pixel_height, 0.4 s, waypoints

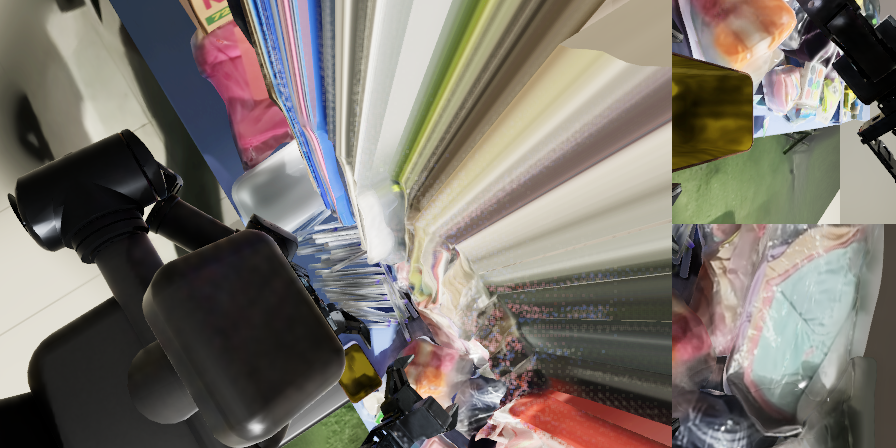R 183 939 -116, 61 59 54, 67 -1 -74, 107. L 25 1015 -98, 50 38 -78, -84 1 -54, 96. Camera 1087, 0 98 18, 100 0 0

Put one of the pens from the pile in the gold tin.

R432375147499496500494 L339348101500500500501
